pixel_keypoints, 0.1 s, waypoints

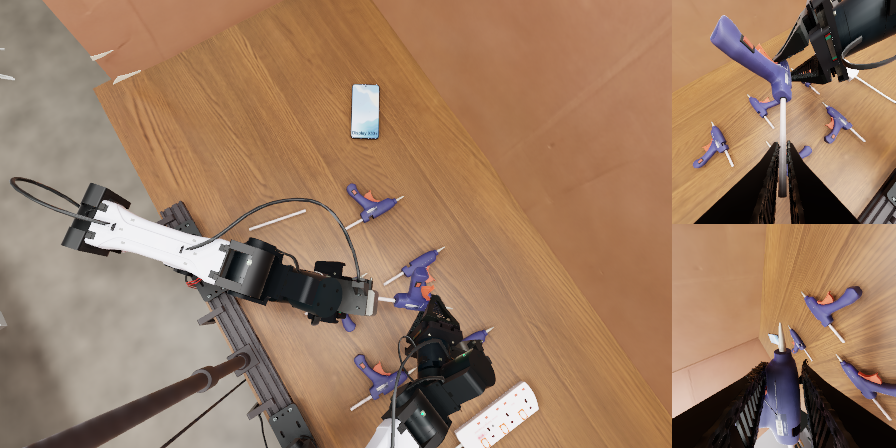R 185 160 781, 12 -65 75, -33 68 65, 31. L 41 133 745, 70 23 67, -13 97 -19, 6. Camera 999, 1 -21 -98

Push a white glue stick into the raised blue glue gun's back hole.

R597706501596619514591627489 L476597504522615506524598504
